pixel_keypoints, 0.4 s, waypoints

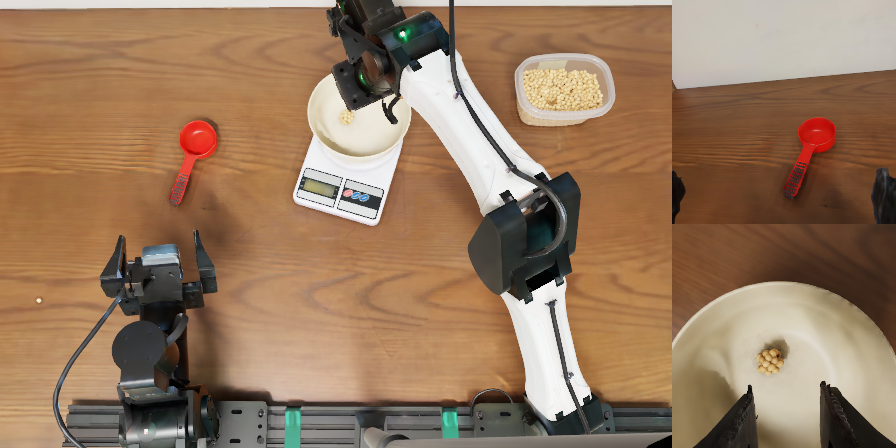R 36 -213 860, -17 -6 98, 90 -42 13, 27. L -239 25 761, -17 -88 44, 98 -9 20, 90. Camera 905, -1 -32 -95

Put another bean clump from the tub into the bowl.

R656250504616288508648275503 L329654500
